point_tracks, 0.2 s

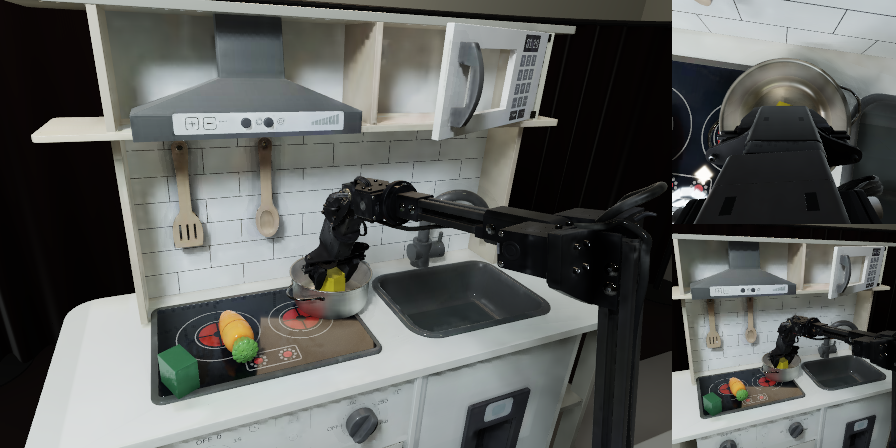R -8 76 634, -23 70 68, 87 -17 47, 38. Camera 356, 3 -93 -37
0: (351.0, 217.7, 0.553)
1: (312.5, 280.4, 0.620)
2: (347.1, 271.6, 0.648)

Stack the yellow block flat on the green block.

0: (350.7, 185.7, 0.533)
1: (322.1, 250.2, 0.611)
2: (334.4, 247.4, 0.620)
